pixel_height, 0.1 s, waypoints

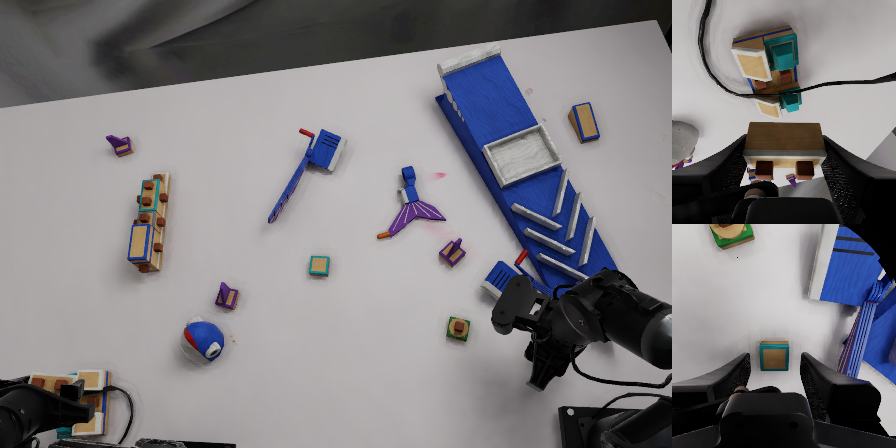R 226 802 162, -1 100 0, 55 0 84, 48. L -474 731 100, -13 87 47, -98 -18 7, 63. Camera 843, -9 91 41, 99 10 0

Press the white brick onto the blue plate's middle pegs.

R546344041500500498499 L056397098503487485459
